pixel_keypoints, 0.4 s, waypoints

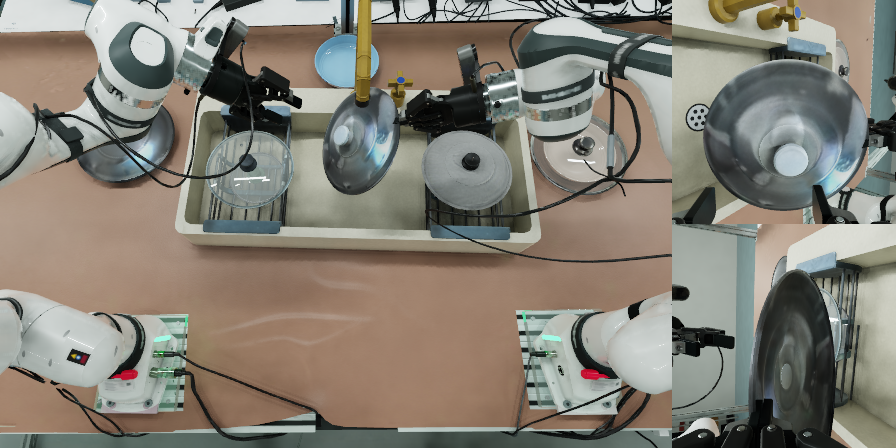R 120 -210 809, -92 11 37, 39 27 88, 4. L -95 -227 806, 78 25 58, 63 -23 -75, 71. Camera 1035, -2 -32 -95

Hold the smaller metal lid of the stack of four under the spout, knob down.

R608328518547341518550348511 L399294500465319503443347497
